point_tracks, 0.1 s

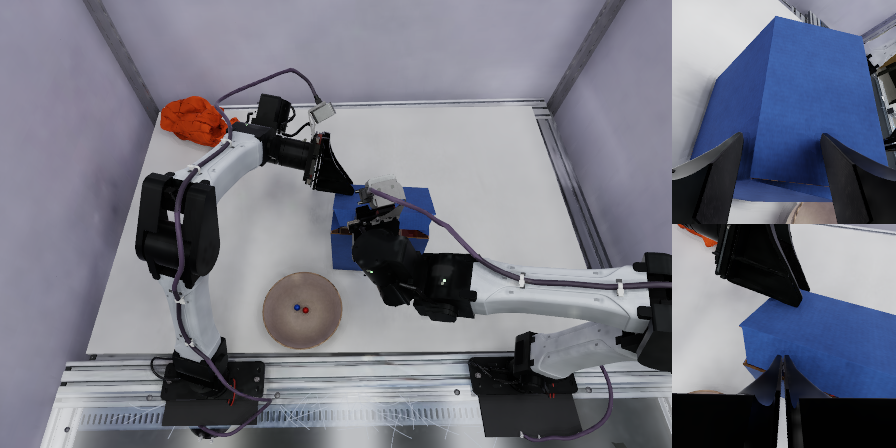R 41 -7 720, -28 -67 69, 96 -23 16, 0. L 24 -82 815, 98 21 7, 1 31 -95, 64. Camera 855, -2 -50 -86
0: (382.8, 270.2, 0.638)
1: (353.6, 221.2, 0.719)
2: (364.2, 218.7, 0.722)
10: (289.4, 170.9, 0.806)
11: (348.4, 188.1, 0.775)
12: (347.0, 179.5, 0.855)

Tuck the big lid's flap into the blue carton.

0: (383.8, 269.0, 0.655)
1: (355.9, 222.2, 0.738)
2: (366.2, 219.5, 0.741)
10: (289.5, 170.0, 0.805)
11: (348.6, 187.3, 0.773)
12: (347.3, 178.4, 0.854)
